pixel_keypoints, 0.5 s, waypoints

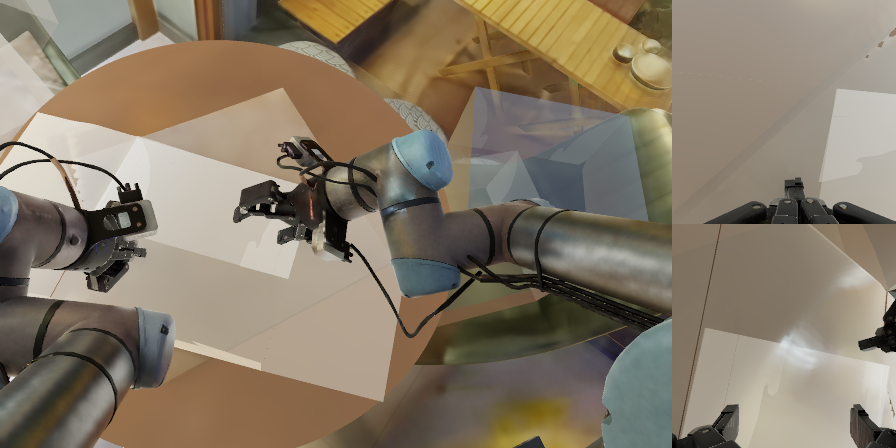R -124 5 745, -77 26 59, -64 -39 -66, 87. L -305 41 721, 11 15 98, 18 -98 13, 0. Camera 751, 18 -44 -88

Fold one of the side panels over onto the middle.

R481453454429494425416483495 L252529501302534501300550501
